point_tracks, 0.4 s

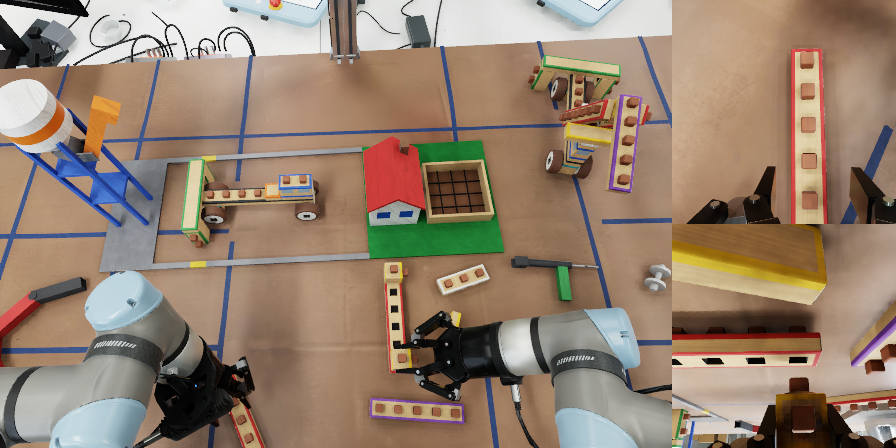R 112 225 721, -79 27 56, 2 91 -41, 32. L -173 306 712, 25 70 67, -88 45 -15, 52. Camera 828, -5 -41 -91
0: (472.4, 352.4, 0.653)
1: (401.8, 343.6, 0.731)
2: (404.3, 376.0, 0.710)
10: (197.2, 376.2, 0.632)
11: (210.9, 421.7, 0.707)
12: (250.9, 399.2, 0.717)

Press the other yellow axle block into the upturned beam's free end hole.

0: (470.8, 354.7, 0.662)
1: (401.6, 354.7, 0.733)
2: (402.5, 367.3, 0.725)
10: (197.1, 376.3, 0.632)
11: (210.9, 421.7, 0.707)
12: (250.9, 399.2, 0.717)
